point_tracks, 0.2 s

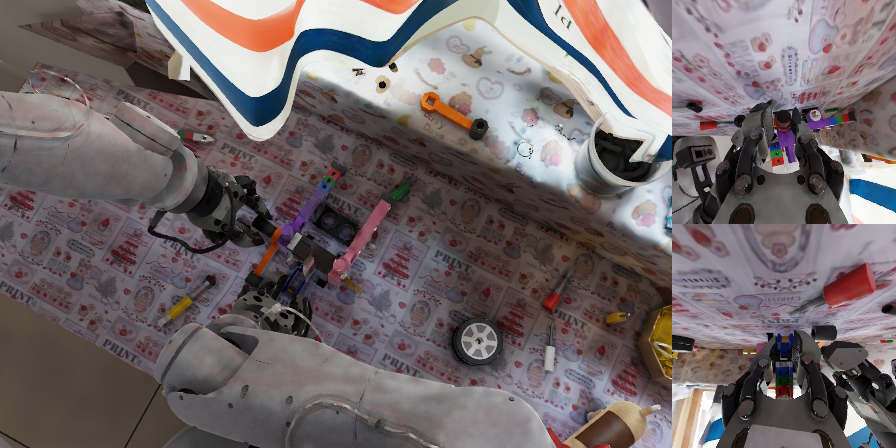R -66 97 1003, 27 -24 93, -85 -51 11, 20. L -107 -2 1023, 50 31 81, 53 -85 0, 19. Camera 1030, 0 -23 -97
0: (254.5, 328.3, 0.891)
1: (299.9, 302.8, 1.001)
2: (275.2, 287.5, 1.005)
10: (202.8, 193.1, 0.926)
11: (266.1, 210.8, 1.023)
12: (251.4, 234.5, 1.023)

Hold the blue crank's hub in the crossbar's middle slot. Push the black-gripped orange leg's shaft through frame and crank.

0: (255.1, 328.4, 0.891)
1: (304.8, 305.6, 1.000)
2: (271.5, 284.9, 1.006)
10: (202.9, 193.0, 0.926)
11: (262.5, 216.4, 1.023)
12: (255.0, 228.7, 1.023)
